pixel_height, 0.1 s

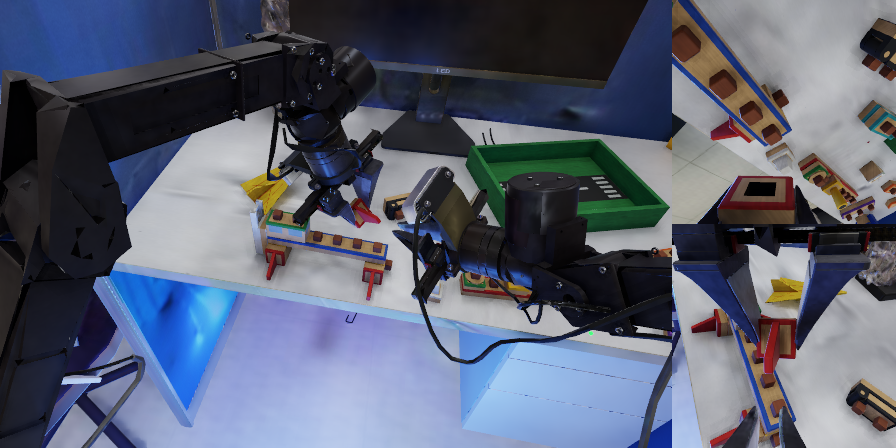R 99 397 387, -68 38 62, 57 -25 78, 13. L 42 409 436, 37 93 7, 63 -31 71, 31. Camera 536, 2 71 71, 100 -3 0

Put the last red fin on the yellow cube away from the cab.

R403231139 L363217124496495500469
